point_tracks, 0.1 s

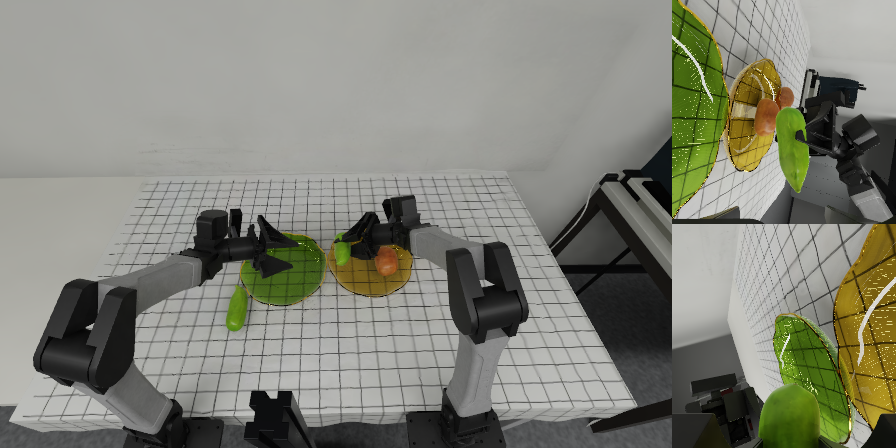R 13 61 839, -84 6 53, 37 79 49, 35. L -111 79 778, 87 -7 49, 27 -76 -59, 74. Camera 810, 0 -65 -76
0: (382.6, 245.6, 0.775)
1: (337.2, 238.9, 0.825)
2: (344.6, 254.4, 0.852)
10: (241.6, 262.6, 0.719)
11: (294.7, 242.3, 0.750)
12: (287.6, 269.0, 0.806)

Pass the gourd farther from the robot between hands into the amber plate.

0: (385.6, 233.4, 0.760)
1: (346.5, 235.4, 0.839)
2: (355.6, 242.3, 0.858)
10: (222.3, 272.8, 0.687)
11: (279.0, 263.3, 0.744)
12: (261.8, 280.1, 0.793)
